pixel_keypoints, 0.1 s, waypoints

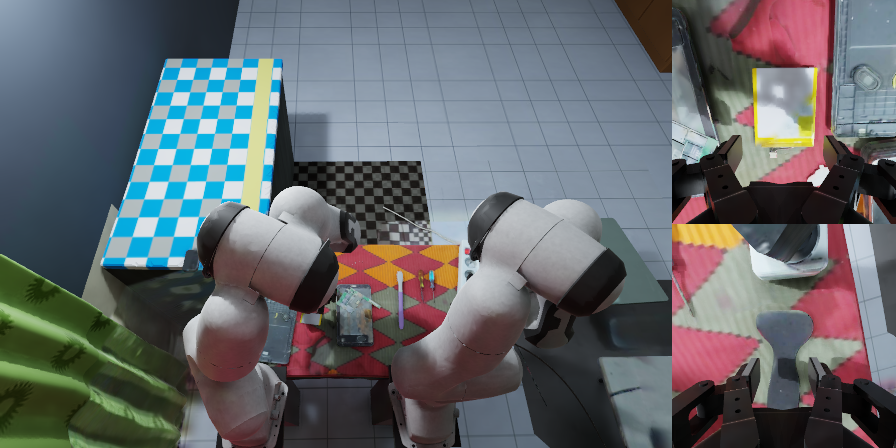R 380 285 1122, -1 49 87, 96 24 -12, 42. L -66 225 1148, 0 48 88, -99 -13 7, 69. Camera 1156, 1 -49 -87

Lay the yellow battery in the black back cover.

R642627500620642499638649500 L477590502466608500492614501
